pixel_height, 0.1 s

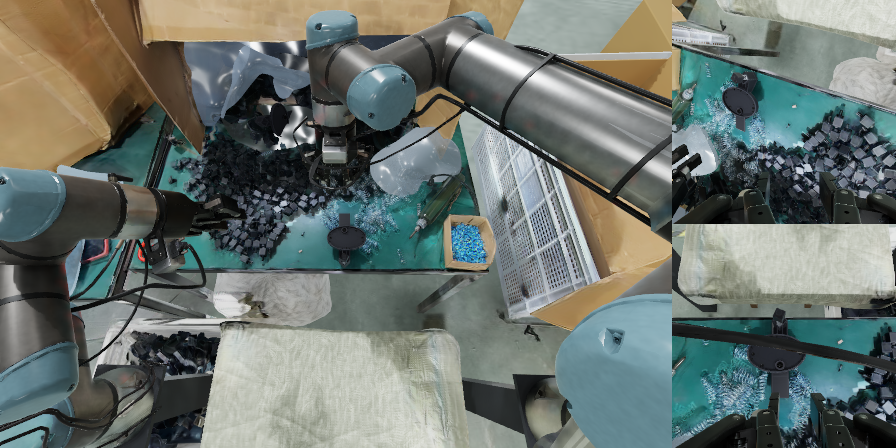R -21 560 350, -2 97 -23, -100 -1 2, 31. L -227 512 250, 38 86 35, -87 46 -19, 47. Camera 742, -4 91 42, 100 4 0

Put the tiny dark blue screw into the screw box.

R322201130508517495499 L231219230500500500501
